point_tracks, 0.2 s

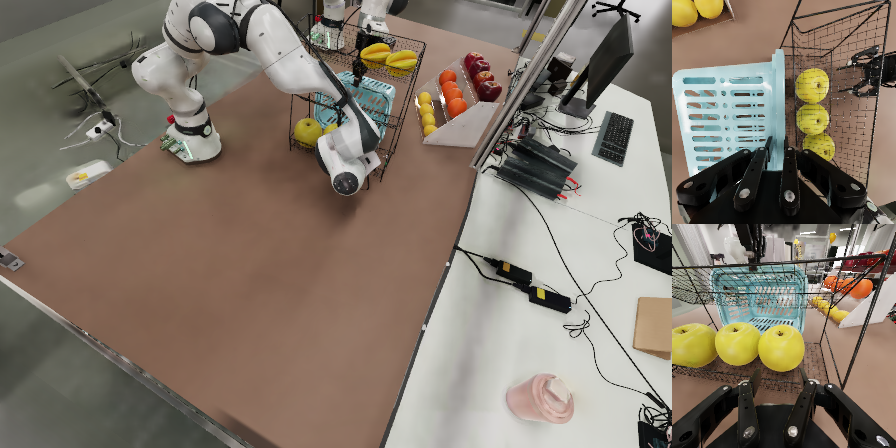R 85 -247 1142, 17 -39 91, 97 23 -8, 63. L 83 -545 1184, -18 73 66, -41 55 -73, 22. Camera 877, 7 -58 -82
0: (355.2, 164.6, 1.034)
1: (347.9, 155.3, 1.146)
2: (369.6, 160.1, 1.139)
10: (365.0, 48.3, 1.106)
11: (355.4, 84.0, 1.169)
12: (359.3, 81.6, 1.200)

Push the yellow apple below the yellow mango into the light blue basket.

0: (356.3, 164.1, 1.057)
1: (349.0, 155.0, 1.169)
2: (370.2, 159.6, 1.163)
10: (365.2, 52.0, 1.116)
11: (357.4, 86.6, 1.188)
12: (359.0, 85.3, 1.202)
